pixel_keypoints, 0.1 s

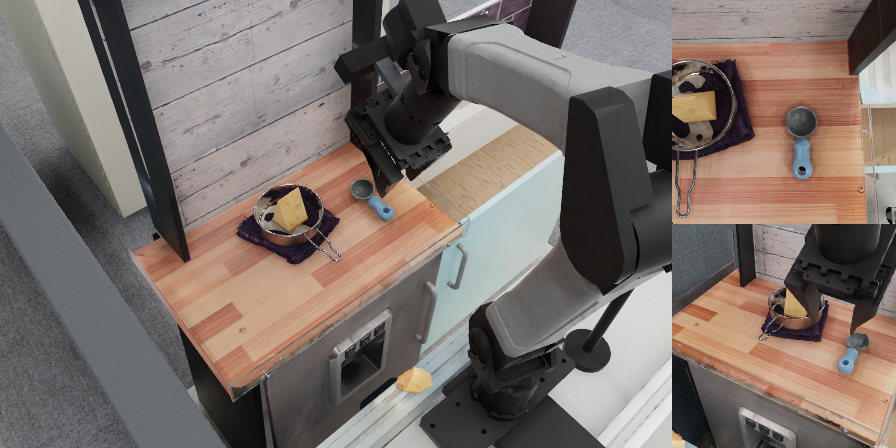R 81 -54 807, -30 31 90, 78 -46 42, 48. Camera 706, 0 -64 -77

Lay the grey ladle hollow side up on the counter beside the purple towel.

R602364485541436490577405487
